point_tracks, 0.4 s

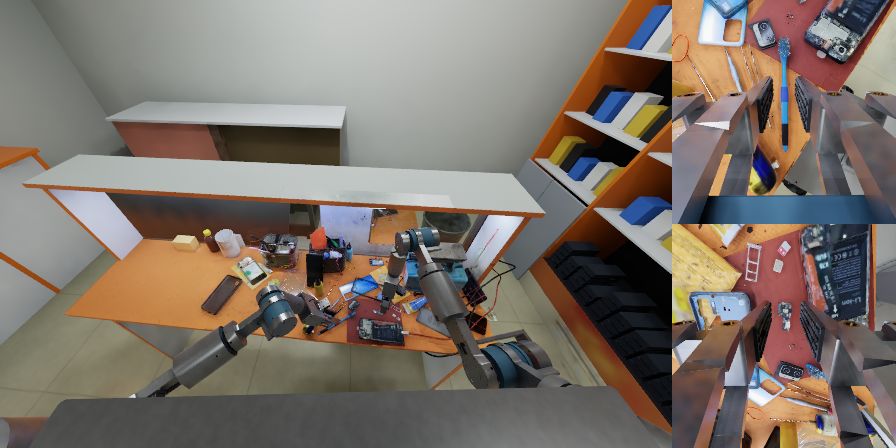R 182 309 857, 1 73 68, -37 64 -68, 29. L -6 337 822, 44 46 77, 48 61 -63, 22. Base. Camera 876, -1 -73 -68
0: (389.3, 289.2, 0.775)
1: (386.0, 300.8, 0.873)
2: (383.0, 312.2, 0.840)
10: (317.8, 312.2, 0.729)
11: (337.3, 322.7, 0.809)
12: (331.7, 312.6, 0.836)
base: (0.000, 0.000, 0.000)

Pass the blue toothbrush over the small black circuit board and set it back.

0: (389.4, 285.2, 0.758)
1: (385.8, 297.3, 0.857)
2: (382.9, 309.0, 0.824)
10: (314.2, 310.2, 0.710)
11: (334.6, 321.3, 0.789)
12: (328.7, 310.5, 0.816)
base: (0.000, 0.000, -0.001)
